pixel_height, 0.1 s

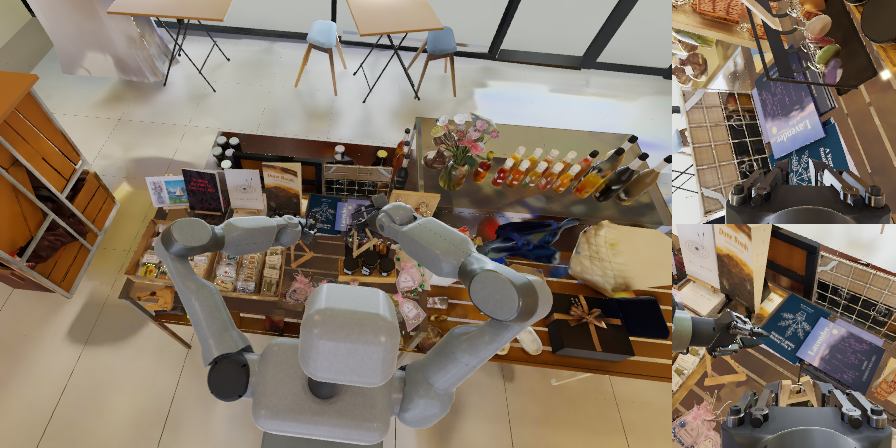R 105 1041 656, -26 83 49, 89 0 46, 37. L -23 1218 763, 43 71 56, -35 70 -62, 24. Camera 1395, 2 85 53, 100 -3 0

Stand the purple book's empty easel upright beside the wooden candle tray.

R341221329499497500463 L311226206499520518501
